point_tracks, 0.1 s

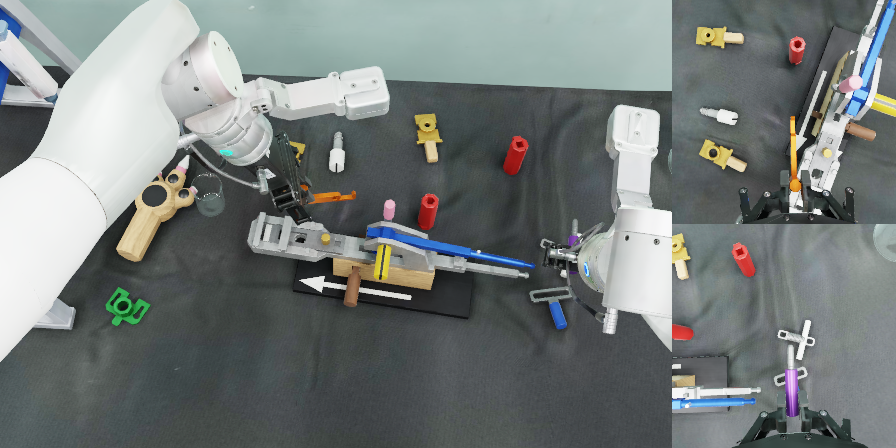R 260 39 908, 6 3 100, 98 17 -6, 11. L -38 -38 940, 36 33 87, 19 89 -41, 11. Camera 955, 0 -45 -89
0: (603.8, 262.5, 0.788)
1: (560.9, 257.9, 0.909)
2: (589.5, 262.7, 0.907)
10: (254.4, 146.3, 0.835)
11: (304.2, 201.8, 0.933)
12: (299.4, 178.1, 0.946)

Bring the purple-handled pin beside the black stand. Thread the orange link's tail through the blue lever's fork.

0: (607.1, 301.9, 0.783)
1: (566.2, 293.1, 0.904)
2: (584.7, 295.9, 0.903)
10: (253.1, 149.0, 0.828)
11: (299.9, 204.4, 0.928)
12: (298.5, 188.4, 0.936)
